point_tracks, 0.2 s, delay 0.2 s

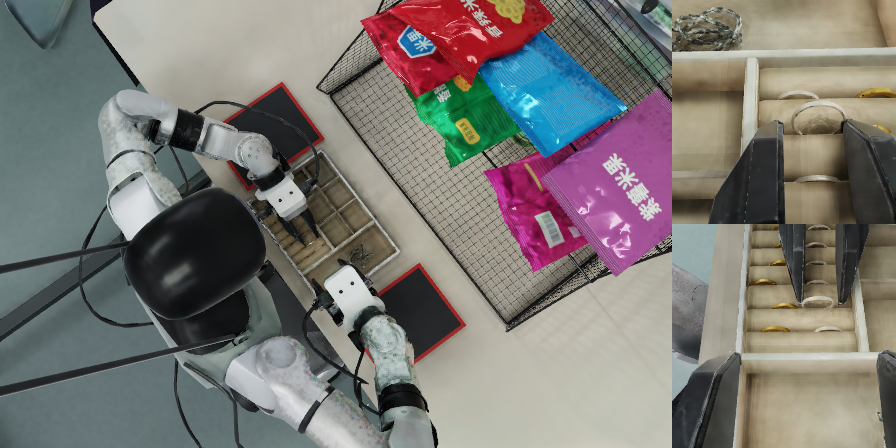R -10 80 1144, -50 -55 67, 80 -58 12, 45. L -47 21 1209, 51 80 32, -81 57 -12, 18. Camera 1220, 0 -19 -98
0: (370.6, 325.2, 1.064)
1: (312.8, 287.9, 1.140)
2: (346.4, 263.2, 1.148)
10: (267.6, 177.2, 1.171)
11: (297.7, 243.7, 1.207)
12: (316.7, 230.4, 1.212)

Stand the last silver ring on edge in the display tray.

0: (370.6, 325.2, 1.064)
1: (312.7, 288.0, 1.140)
2: (346.6, 263.1, 1.148)
10: (268.2, 177.6, 1.171)
11: (293.7, 247.1, 1.206)
12: (320.5, 228.9, 1.212)
